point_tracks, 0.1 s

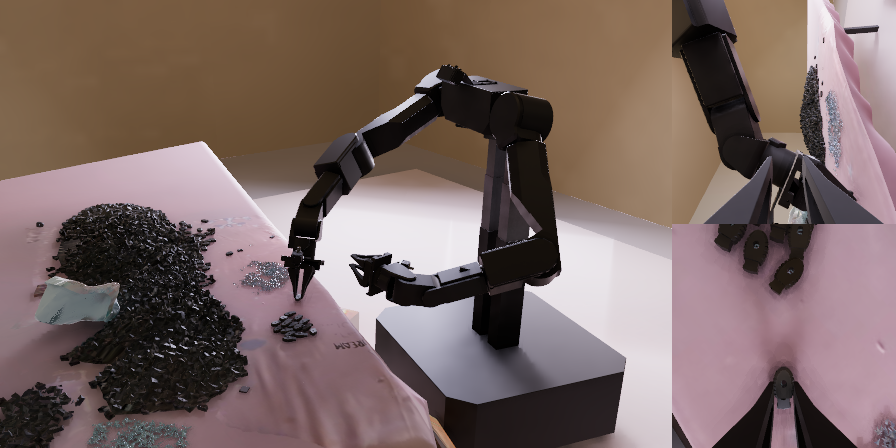R -93 174 1781, -12 99 -5, -99 -11 13, 14. L 47 94 1790, -70 -35 62, -11 92 38, 23. Camera 791, 0 -94 -34
0: (304.7, 245.9, 1.787)
1: (305.7, 294.3, 1.779)
2: (292.2, 292.6, 1.783)
10: (390.3, 280.4, 1.715)
11: (353.6, 269.0, 1.798)
12: (355.8, 253.6, 1.782)

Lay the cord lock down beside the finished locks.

0: (304.4, 247.2, 1.789)
1: (302.5, 295.3, 1.783)
2: (294.7, 294.2, 1.785)
10: (390.3, 280.4, 1.715)
11: (353.6, 269.1, 1.798)
12: (355.8, 253.5, 1.782)
